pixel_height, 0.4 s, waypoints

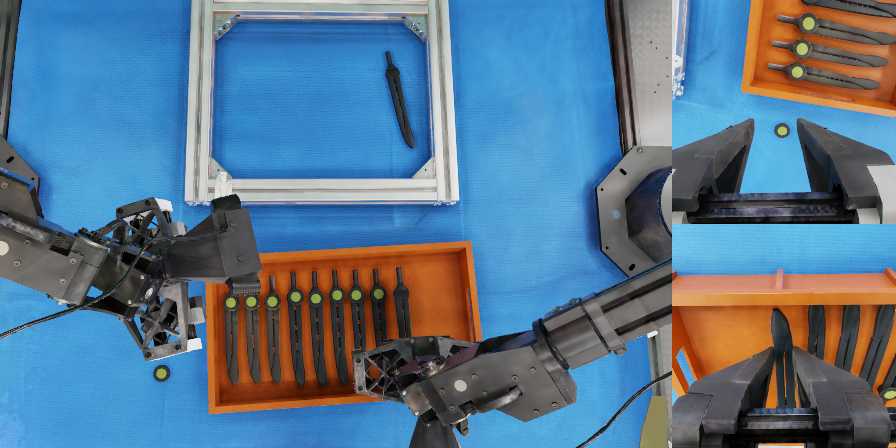R 123 747 -19, 1 99 11, -100 2 -6, 12. L -131 659 63, 22 98 5, 25 -1 -97, 31. Camera 787, 4 98 19, 100 -4 0

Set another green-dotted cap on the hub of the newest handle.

R409357039500500500488 L167291109502538490501
